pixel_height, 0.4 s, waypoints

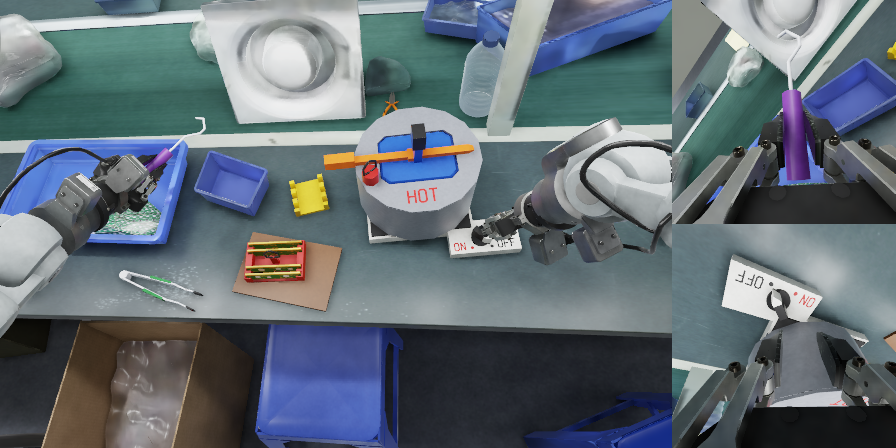R 167 733 348, -29 91 29, -86 -12 -49, 34. L -397 649 467, 18 57 80, 65 55 -53, 18. Camera 850, -11 89 45, 99 12 0

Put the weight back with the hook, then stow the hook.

R495230100510464477501 L100178150484464474482
